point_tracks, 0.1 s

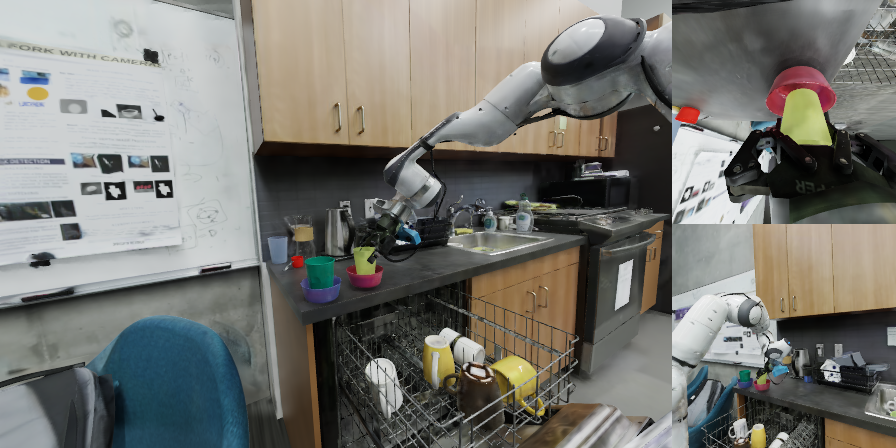R 90 112 756, -60 77 -19, 39 8 -92, 73. Camera 292, -6 -99 -11
0: (384.9, 229.9, 0.778)
1: (357.0, 255.9, 0.798)
2: (371.6, 262.2, 0.713)

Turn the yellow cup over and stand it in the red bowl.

0: (384.2, 235.3, 0.779)
1: (359.3, 262.5, 0.783)
2: (367.4, 266.8, 0.735)
